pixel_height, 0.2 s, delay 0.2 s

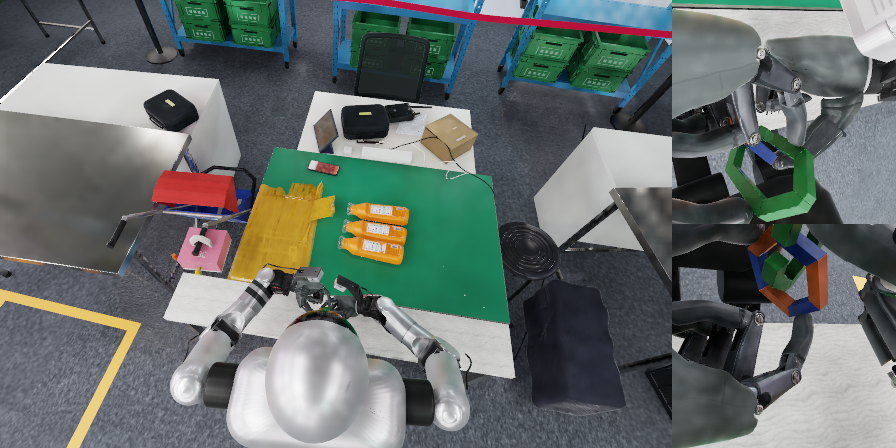R -5 1185 380, -85 4 -52, -45 45 77, 50, tips 14 91 129, 8 142 142, -4 97 79, -24 102 82, -45 98 76. L -16 1126 379, 51 19 -84, -85 -6 -52, 43, tips -2 -94 126, -6 -139 144, -11 -95 78, -31 -98 78, -52 -94 71. Camera 1341, 2 84 54, 100 -3 0

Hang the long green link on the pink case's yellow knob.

R324317139498501500453t500499500i500500500r500500500 L322309215500500500457t500501500
